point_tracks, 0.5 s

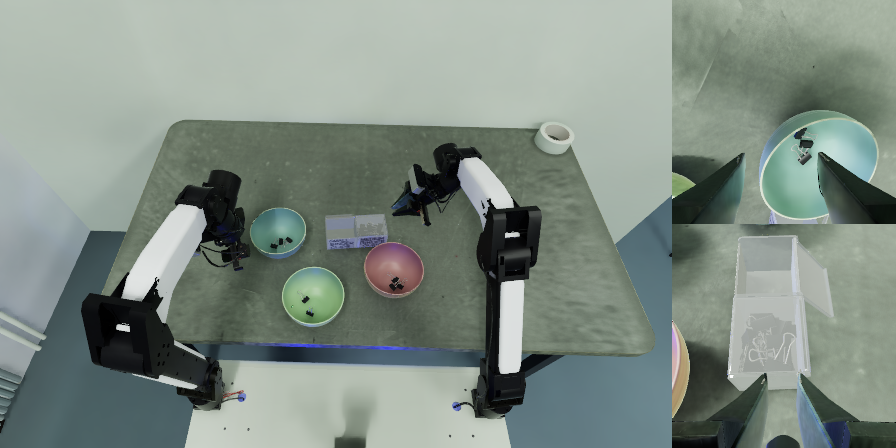R 157 -36 1019, -72 42 55, -4 -82 57, 16. L -219 43 898, 3 34 94, -23 -91 34, 44. Camera 922, 1 -56 -83
0: (435.3, 188.7, 0.953)
1: (396.8, 215.8, 1.009)
2: (395.0, 204.8, 1.030)
10: (225.7, 225.2, 0.785)
11: (239.3, 229.9, 0.909)
12: (243.5, 255.5, 0.888)

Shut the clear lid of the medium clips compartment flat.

0: (452.8, 185.2, 0.941)
1: (411.6, 216.3, 0.981)
2: (407.5, 194.6, 1.020)
10: (195.0, 234.1, 0.765)
11: (210.5, 238.0, 0.889)
12: (217.5, 265.3, 0.866)
